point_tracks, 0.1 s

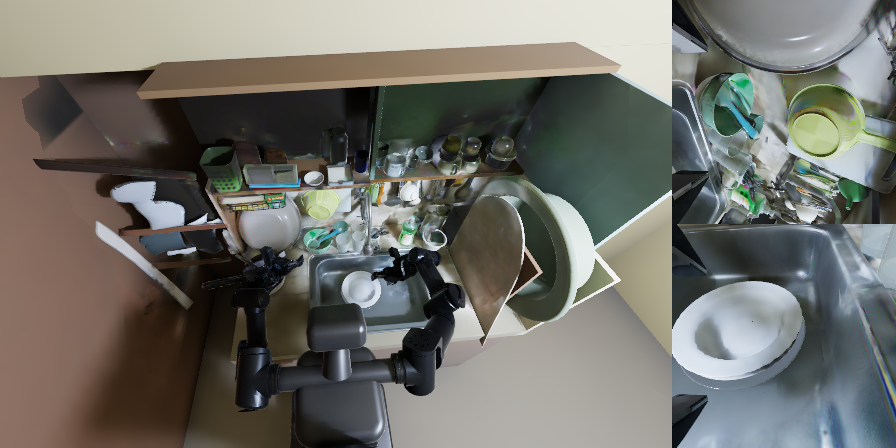R 214 302 1335, -60 53 59, 79 33 51, 107. L -189 136 1209, 50 -49 71, 85 12 -52, 107. Camera 1343, -1 -63 -78
0: (394.7, 272.8, 1.264)
1: (368.6, 279.9, 1.303)
2: (386.1, 285.2, 1.367)
10: (278.5, 268.9, 1.124)
11: (306.2, 255.5, 1.176)
12: (285.4, 250.7, 1.242)

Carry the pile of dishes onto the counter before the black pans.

0: (394.7, 272.8, 1.264)
1: (368.6, 280.0, 1.303)
2: (386.1, 285.2, 1.367)
10: (291.5, 267.0, 1.147)
11: (318.9, 254.8, 1.191)
12: (299.8, 251.4, 1.269)
